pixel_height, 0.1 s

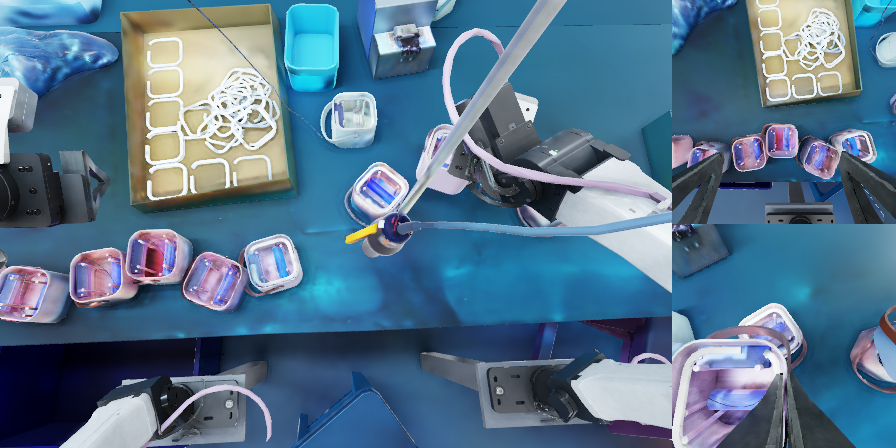R 248 529 277, 23 80 56, 94 -3 -35, 2. L -301 377 159, -3 88 48, 100 1 4, 90. Camera 691, 2 96 29, 100 -2 0

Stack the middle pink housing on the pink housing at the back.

R486145176504506499498 L056182314500500500500
